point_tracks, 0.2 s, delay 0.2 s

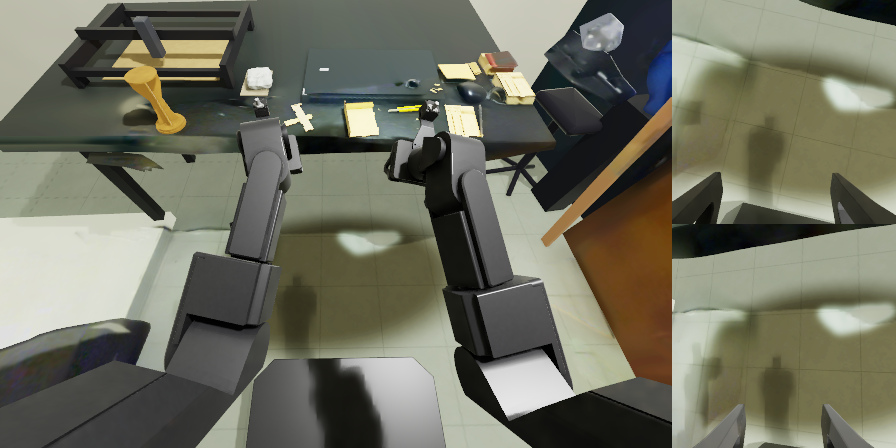R 125 -113 561, -28 -7 96, 95 11 29, 40. L -129 -121 589, -11 5 99, 97 -20 12, 59. Base. Camera 546, 0 -52 -86
0: (432.6, 160.8, 0.446)
1: (383.5, 167.0, 0.552)
2: (409.2, 171.9, 0.569)
10: (268.8, 150.4, 0.470)
11: (294.4, 165.1, 0.593)
12: (258.0, 171.6, 0.584)
base: (0.000, 0.000, 0.000)

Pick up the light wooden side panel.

0: (432.6, 160.9, 0.446)
1: (383.5, 167.0, 0.552)
2: (409.4, 171.9, 0.569)
10: (268.8, 150.3, 0.470)
11: (294.5, 165.0, 0.593)
12: (257.9, 171.6, 0.584)
base: (0.020, -0.001, 0.000)
